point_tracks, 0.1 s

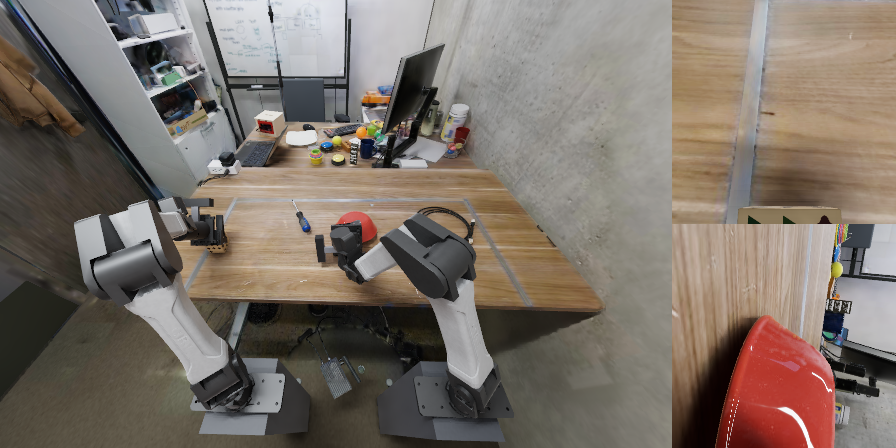R 82 22 782, 2 -45 89, -8 -89 -45, 65. L -429 64 779, 0 1 100, 100 -2 0, 54. Camera 632, -1 -69 -73
0: (361.4, 248.6, 0.675)
1: (359.1, 240.3, 0.801)
2: (358.3, 219.6, 0.763)
10: (195.4, 244.8, 0.659)
11: (227.3, 241.6, 0.779)
12: (206.9, 242.1, 0.779)

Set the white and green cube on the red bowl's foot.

0: (361.2, 247.1, 0.667)
1: (357.7, 240.8, 0.795)
2: (358.0, 218.2, 0.757)
10: (193.0, 239.7, 0.647)
11: (222.3, 236.9, 0.767)
12: (208.5, 237.4, 0.767)
